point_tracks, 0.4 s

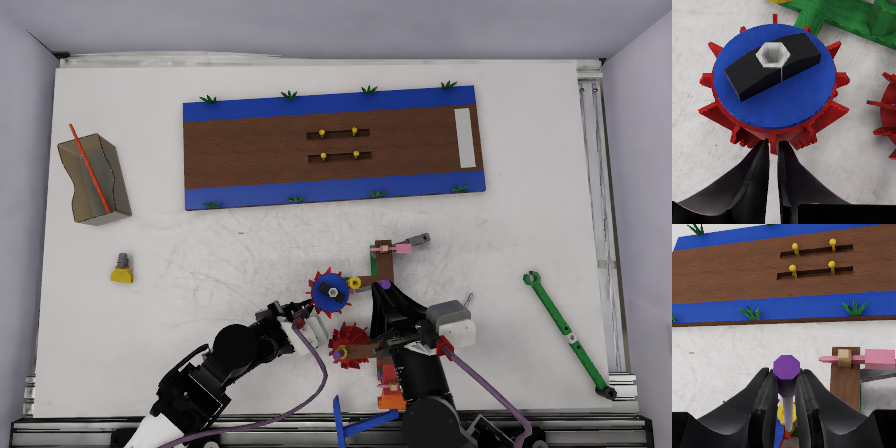R 68 91 589, -23 -90 36, 95 -14 27, 12. L -48 141 729, 74 -40 55, 48 87 -1, 3. Camera 841, 1 -13 -99
0: (410.4, 378.2, 0.545)
1: (374.3, 291.1, 0.584)
2: (395.6, 287.0, 0.593)
10: (249.4, 344.4, 0.663)
11: (311.5, 311.5, 0.729)
12: (305.2, 299.9, 0.729)

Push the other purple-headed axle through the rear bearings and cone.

0: (411.6, 378.6, 0.539)
1: (380.4, 288.6, 0.573)
2: (393.8, 286.0, 0.579)
10: (249.6, 343.5, 0.663)
11: (311.3, 308.8, 0.727)
12: (305.5, 298.7, 0.727)
